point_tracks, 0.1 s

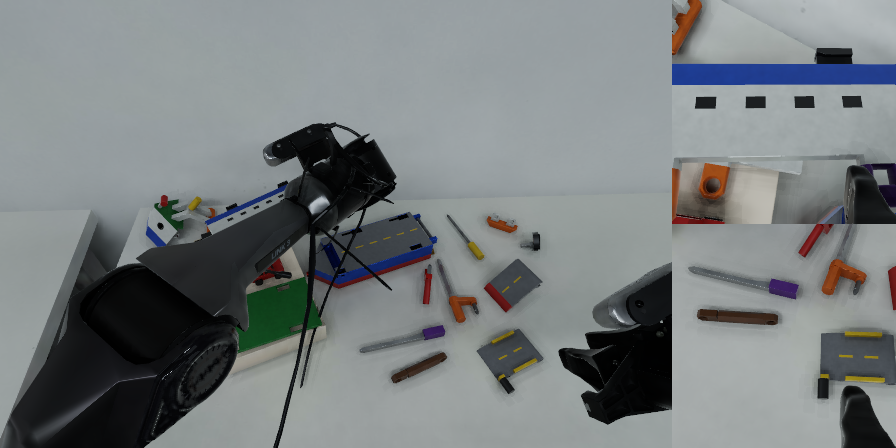R 254 130 424, -26 10 96, 89 -36 28, 30. L -39 -37 646, -31 7 95, 85 -43 31, 18. Camera 585, -3 -68 -73
0: (721.3, 382.3, 0.308)
1: (568.0, 362.5, 0.417)
2: (603.8, 340.7, 0.431)
10: (335.2, 188.7, 0.532)
11: (321.4, 195.2, 0.652)
12: (300.5, 205.3, 0.640)

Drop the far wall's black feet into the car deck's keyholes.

0: (690.7, 379.2, 0.313)
1: (539.6, 367.5, 0.414)
2: (568.6, 338.3, 0.433)
10: (329.6, 176.4, 0.499)
11: (320.9, 195.9, 0.618)
12: (309.8, 203.0, 0.613)
